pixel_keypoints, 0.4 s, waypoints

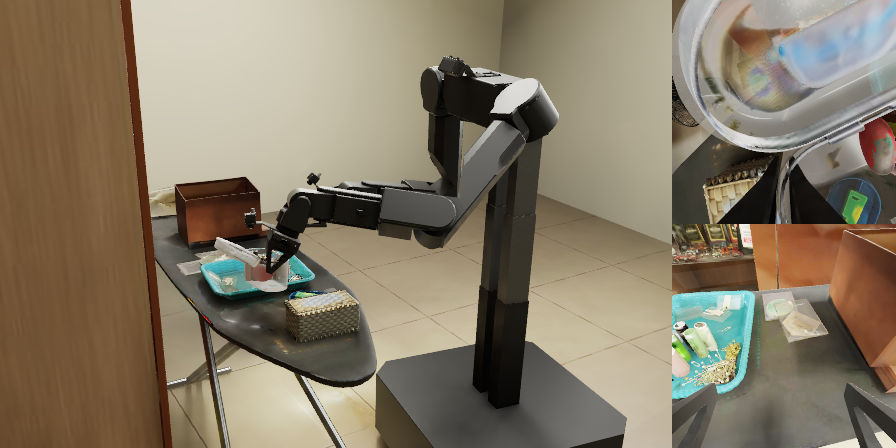R -113 -16 2132, -88 44 -16, -32 -31 90, 99. L -153 103 1712, -42 90 11, -16 -20 97, 8. Camera 823, 0 -94 -34

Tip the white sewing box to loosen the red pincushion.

L458496509436565499439567505
